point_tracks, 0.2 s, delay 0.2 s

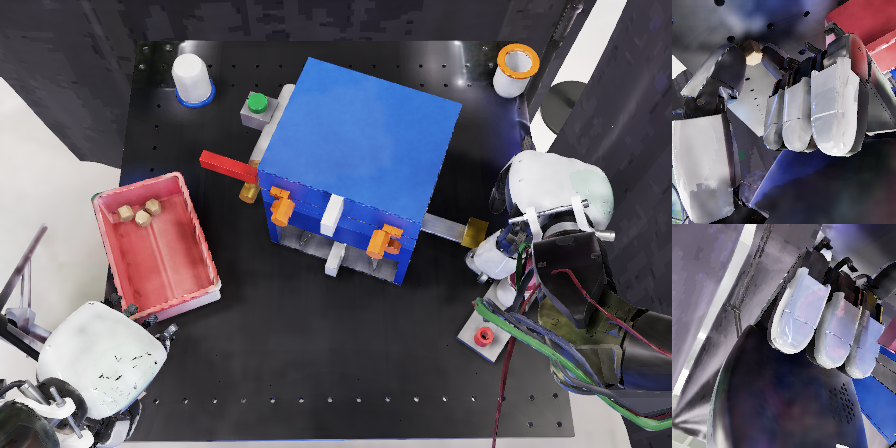R 164 7 724, -57 8 82, -40 84 -36, 49, tips 31 108 73, 32 33 80, 25 75 6, 39 75 -6, 52 74 -22. L -203 170 696, 25 46 85, 31 -87 38, 13, tips 23 -87 66, 22 -47 69, 23 -72 9, 39 -70 -3, 56 -67 -12. Camera 721, 1 -40 -92
0: (589.4, 221.1, 0.626)
1: (500.6, 203.6, 0.736)
2: (480.0, 258.9, 0.711)
3: (0.031, 0.108, 0.073)
4: (0.032, 0.033, 0.080)
5: (0.025, 0.075, 0.006)
6: (0.039, 0.075, -0.006)
7: (0.052, 0.074, -0.022)
10: (68.7, 355.0, 0.595)
11: (144.1, 375.2, 0.703)
12: (130.5, 406.0, 0.690)
13: (0.023, -0.087, 0.066)
14: (0.022, -0.047, 0.069)
15: (0.023, -0.072, 0.009)
16: (0.039, -0.070, -0.003)
17: (0.056, -0.067, -0.012)

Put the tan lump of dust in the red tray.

0: (597.9, 215.2, 0.576)
1: (500.9, 193.9, 0.687)
2: (480.9, 264.8, 0.661)
3: (0.031, 0.109, 0.074)
4: (0.032, 0.032, 0.080)
10: (59.7, 344.3, 0.574)
11: (136.0, 373.3, 0.679)
12: (127.4, 392.6, 0.672)
